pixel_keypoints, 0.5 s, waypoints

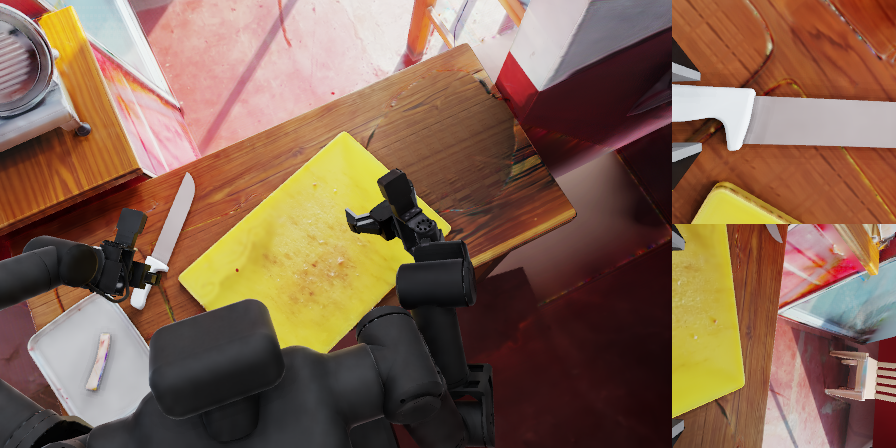R 63 -59 1223, -49 -45 75, 81 -55 20, 107. L -431 119 1365, 5 18 98, 97 21 -9, 47. Camera 1370, 0 -33 -94

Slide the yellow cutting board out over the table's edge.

L307574483345578484313584485
